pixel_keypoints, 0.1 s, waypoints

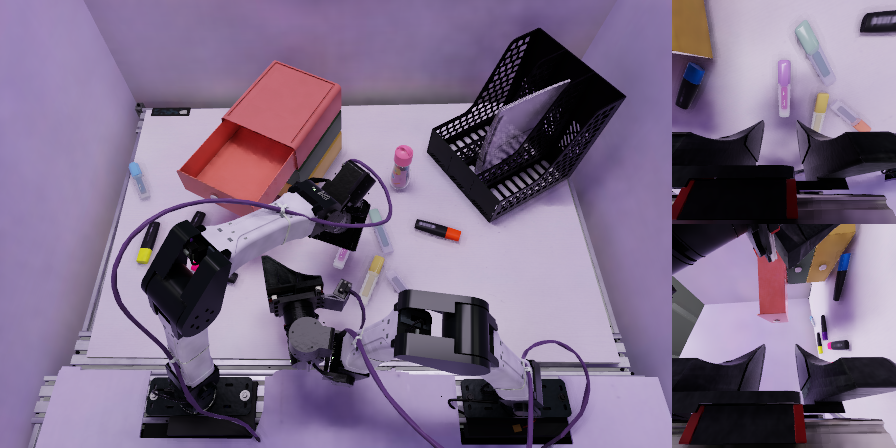R -123 80 893, -21 -86 47, -7 49 87, 46. L 5 30 1000, 17 7 98, 93 31 -18, 50. Camera 972, -1 -50 -86

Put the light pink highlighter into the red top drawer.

R451665520441566527444586519 L498514522527518518494504520
